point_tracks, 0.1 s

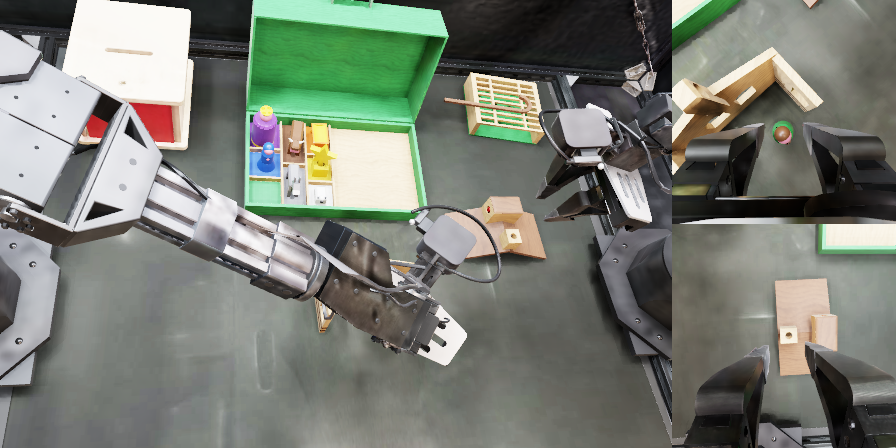R 266 -24 712, -51 44 73, -10 -88 46, 27. L 71 108 706, 10 11 99, 81 57 -14, 34. Camera 700, 19 -47 -86
0: (635.0, 153.8, 0.624)
1: (553.9, 221.7, 0.702)
2: (543.7, 189.1, 0.723)
10: (393.0, 316.4, 0.587)
11: (411.1, 324.3, 0.702)
12: (375.3, 298.5, 0.709)

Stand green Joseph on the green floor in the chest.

0: (635.1, 154.0, 0.624)
1: (553.9, 221.7, 0.701)
2: (543.7, 189.3, 0.723)
10: (389.1, 319.9, 0.595)
11: (405.2, 327.4, 0.711)
12: (369.9, 301.6, 0.718)
